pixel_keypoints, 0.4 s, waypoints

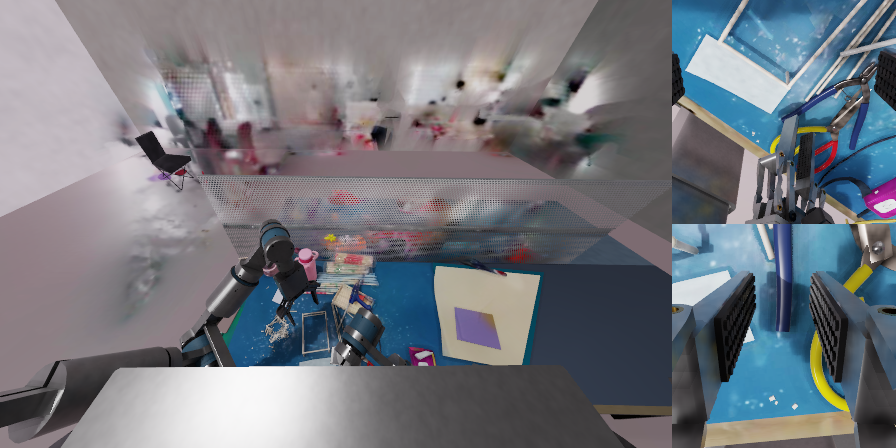R 31 485 674, 2 60 80, 99 9 -9, 29. L -106 311 653, 14 83 55, 70 -47 53, 92. Base. Camera 866, 0 -75 -66

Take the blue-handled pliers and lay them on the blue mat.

R509705511500705509516708508 L461601500483615504456653495 B500500500
